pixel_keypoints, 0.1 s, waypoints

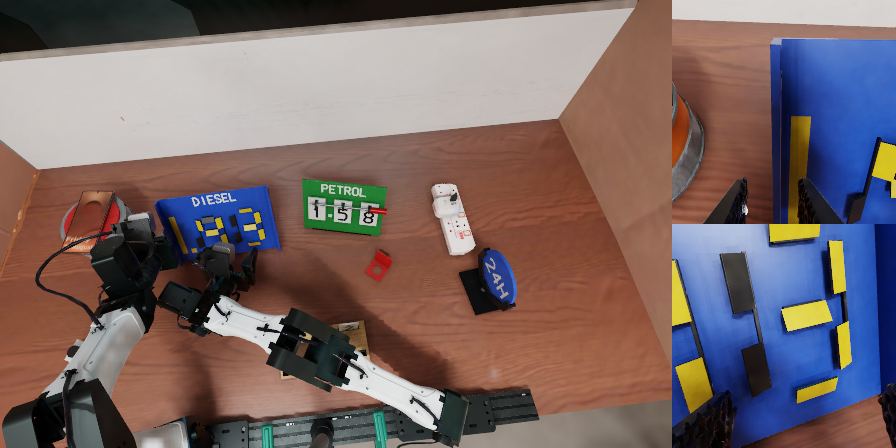R -233 66 874, 24 -72 65, 97 14 -21, 69. L -403 29 815, -14 -53 84, 99 -16 6, 22. Camera 878, -2 -45 -89

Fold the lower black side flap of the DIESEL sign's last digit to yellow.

R382603496387535493421545494 L306566499331514497316517498
